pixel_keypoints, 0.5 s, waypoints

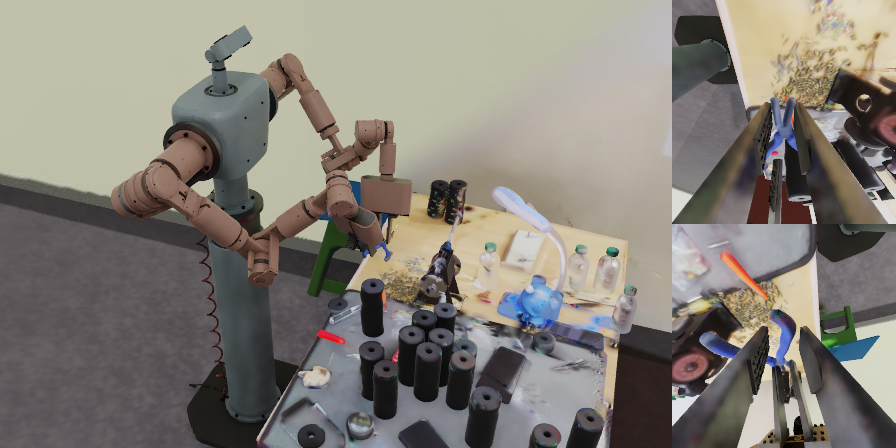R 92 73 1905, 28 57 78, -76 -36 54, 29. L 143 43 1962, -2 95 31, 94 13 -33, 19. Camera 1293, 0 -83 -56

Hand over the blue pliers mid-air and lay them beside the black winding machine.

R515504489533546488514541487 L555462514557519516550517513
